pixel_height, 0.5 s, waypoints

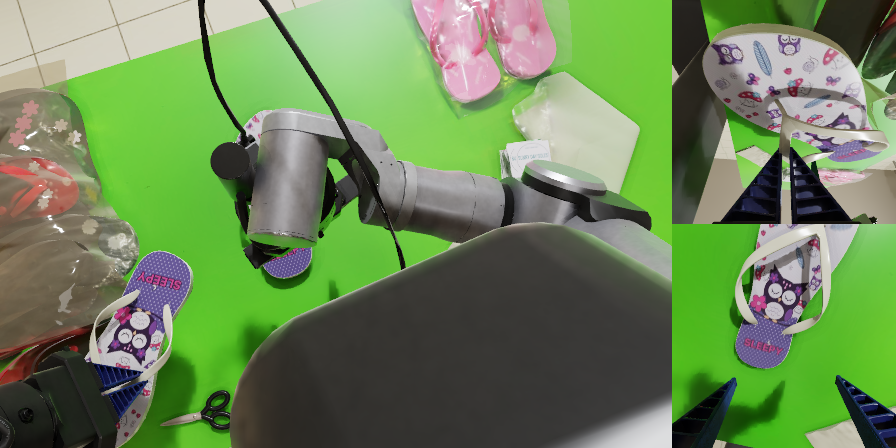R -44 840 169, -6 100 7, 80 1 60, 100. L -240 769 -30, 38 90 21, -50 1 87, 10. Camera 939, 0 98 21, 100 0 0

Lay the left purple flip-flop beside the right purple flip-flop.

R281235080491539495501 L124392172499493501490
